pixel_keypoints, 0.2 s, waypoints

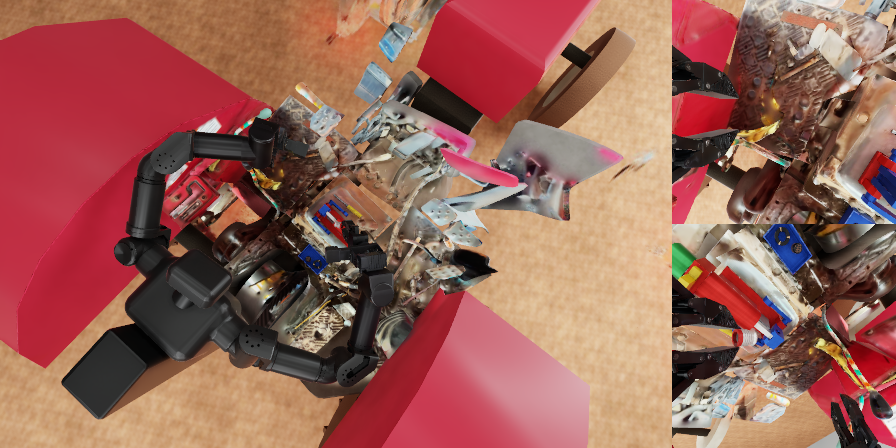R 35 10 1305, -28 -42 86, 4 -90 -43, 23. L -246 -256 1379, -15 15 98, -29 94 -19, 42. Camera 1586, 0 -15 -99

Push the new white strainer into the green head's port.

R530540497517522494518510499 L437386500435411501440394500
